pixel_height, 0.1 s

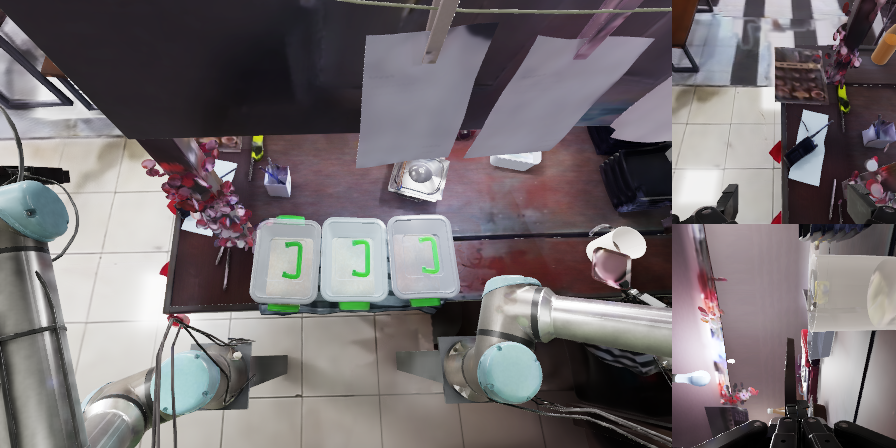R 783 950 171, -43 -3 90, -1 100 2, 3. L -545 571 305, 0 89 46, 100 -1 3, 87. Camera 1094, 0 94 35, 100 0 0

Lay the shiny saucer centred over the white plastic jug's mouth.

R630282148500502500497 L044178523500500500501
